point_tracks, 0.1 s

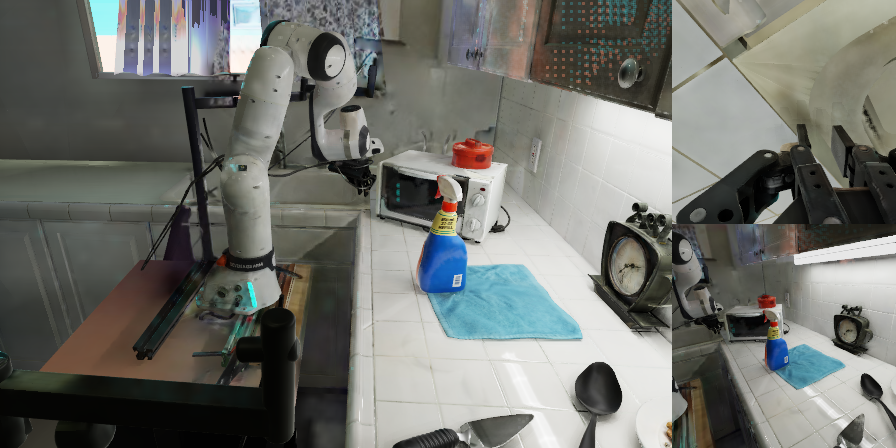R 101 -119 1573, 16 72 67, -82 -28 50, 23. Camera 741, 0 -92 -39
0: (359.1, 165.7, 1.492)
1: (368.1, 193.4, 1.562)
2: (358.3, 190.6, 1.584)

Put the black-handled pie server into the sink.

0: (354.9, 164.9, 1.460)
1: (366.0, 194.6, 1.518)
2: (356.5, 192.6, 1.542)
